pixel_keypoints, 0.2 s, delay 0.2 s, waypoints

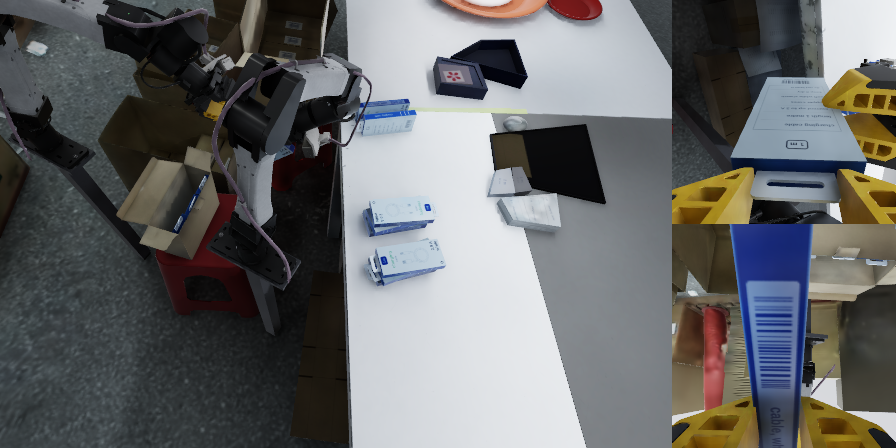R -151 -218 918, -81 14 56, -17 87 -47, 17. L -233 -255 887, 62 46 64, 77 -20 -61, 40. Camera 865, 7 -48 -87

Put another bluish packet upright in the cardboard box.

R476339501440343511431380490 L352276501404325502390339498
